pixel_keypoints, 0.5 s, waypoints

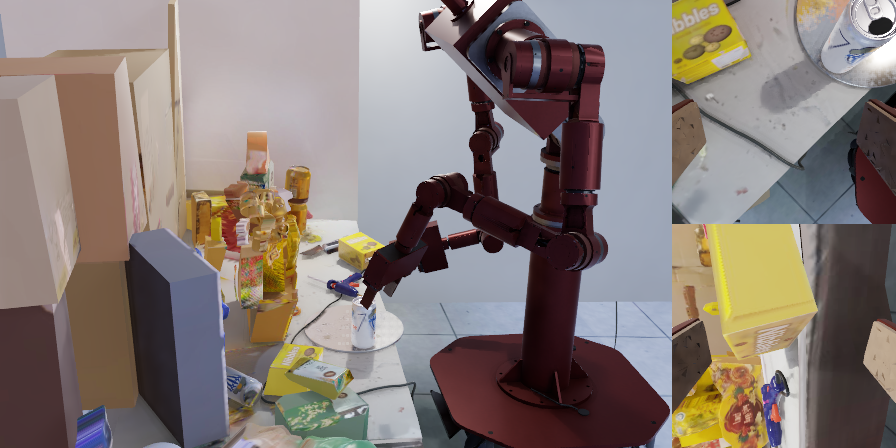R 183 93 2369, -96 23 16, 27 91 32, 74. L 91 156 1711, -33 76 56, 64 -26 72, 74. Camera 934, 0 -94 -34

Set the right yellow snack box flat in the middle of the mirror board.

R580536503537524501545570503 L562546500553597499529616501
